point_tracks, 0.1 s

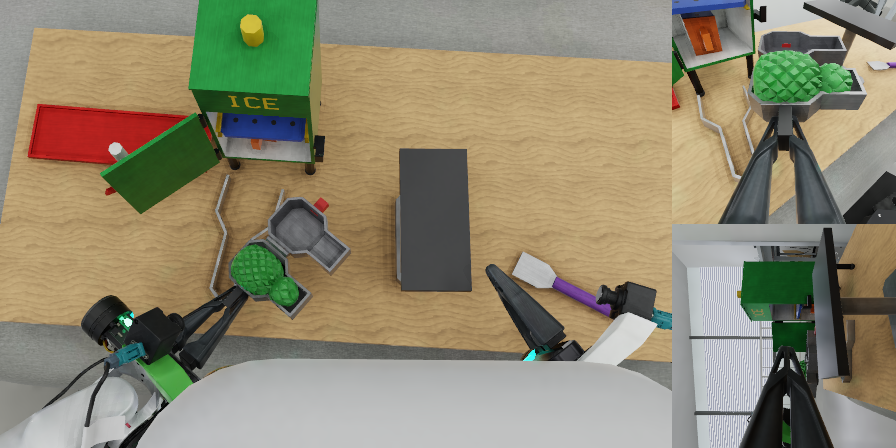R 144 47 640, -60 -78 19, 0 24 97, 0. L -95 70 680, 65 -64 41, 75 61 -25, 8. Camera 811, 0 -24 -97
0: (594.8, 392.3, 0.617)
1: (505.2, 275.9, 0.630)
2: (500.2, 279.8, 0.650)
10: (132.1, 396.0, 0.631)
11: (243.3, 310.3, 0.677)
12: (221.5, 290.9, 0.684)

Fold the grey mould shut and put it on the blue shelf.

0: (594.9, 392.4, 0.616)
1: (505.3, 276.0, 0.630)
2: (500.3, 279.9, 0.650)
10: (170.2, 377.3, 0.611)
11: (285.5, 294.2, 0.654)
12: (270.2, 278.6, 0.659)
